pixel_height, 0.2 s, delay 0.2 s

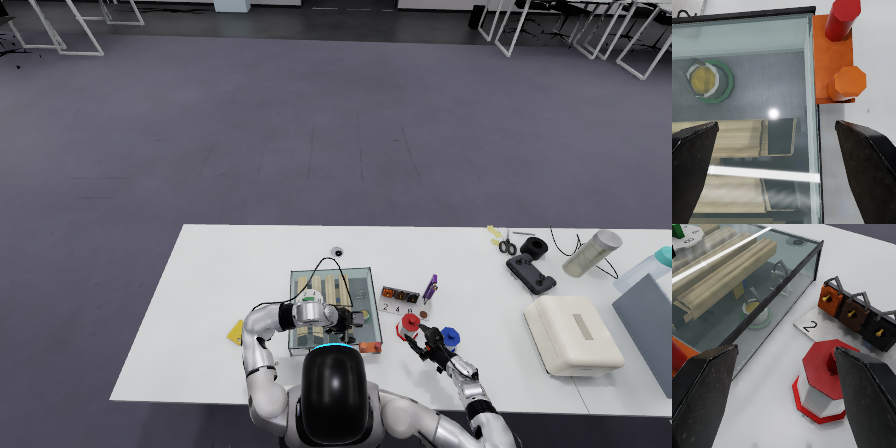R 244 873 329, -51 40 77, 83 0 55, 49. L 67 894 343, 52 85 10, 3 9 -100, 62. Camera 1027, 1 76 65, 100 -2 0

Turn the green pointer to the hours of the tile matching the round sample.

R414332155500500500501 L337322135509466491500
